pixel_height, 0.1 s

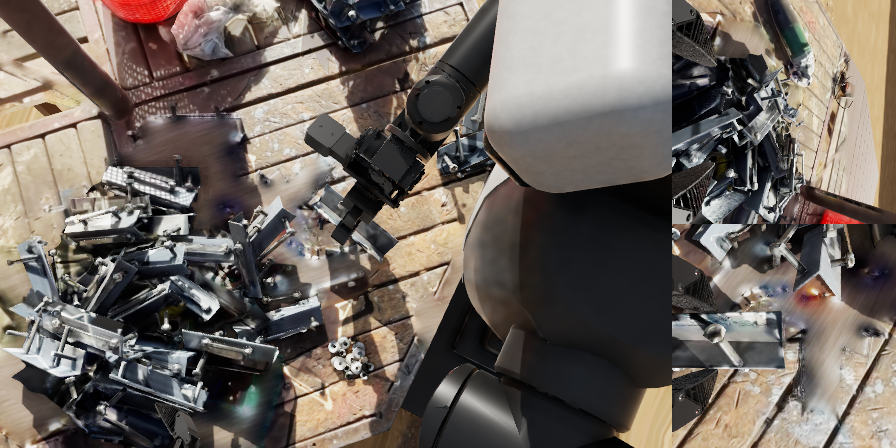R 27 1114 188, -19 96 -19, 59 27 77, 55. L -292 957 -126, -56 58 60, 73 0 69, 92. Camera 1165, 0 99 17, 100 0 0

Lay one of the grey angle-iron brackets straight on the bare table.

R350226046499501500458
